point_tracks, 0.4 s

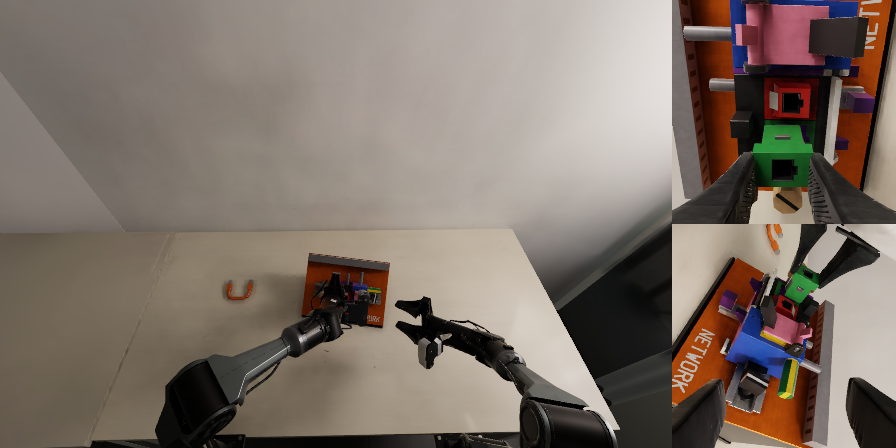R 173 246 790, -80 -17 58, -12 -90 -43, 70. L -2 211 834, 7 1 100, -11 99 -1, 31. Camera 926, 2 -67 -74
0: (445.7, 332.7, 0.720)
1: (400.8, 328.1, 0.809)
2: (399.9, 302.5, 0.770)
10: (331.4, 310.3, 0.715)
11: (334.2, 307.5, 0.834)
12: (336.2, 289.5, 0.835)

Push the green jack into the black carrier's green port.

0: (445.7, 332.7, 0.720)
1: (400.8, 328.1, 0.809)
2: (399.8, 302.5, 0.770)
10: (330.6, 311.6, 0.721)
11: (333.4, 303.8, 0.841)
12: (334.3, 296.9, 0.841)
